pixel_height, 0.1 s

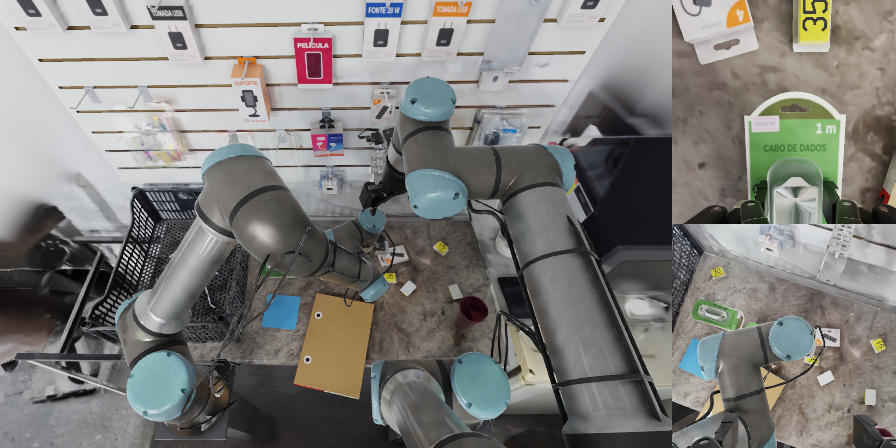R 118 636 468, -4 99 12, 95 0 31, 88. L 43 1108 557, -17 98 2, 0 2 -100, 44. Camera 1162, 0 83 55, 100 0 0

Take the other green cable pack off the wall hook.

R391206526 L350269052499501500459
